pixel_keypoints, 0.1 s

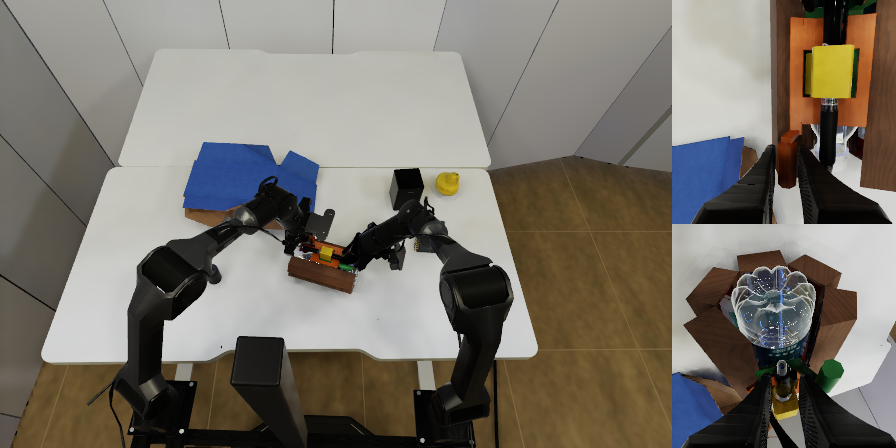R 27 81 1003, -65 42 63, -28 64 -72, 17. L -73 31 1029, 21 35 91, -29 91 -29, 14. Camera 997, 3 -54 -84

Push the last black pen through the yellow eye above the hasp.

R546520501514538505508560495 L457493501468532500473507503
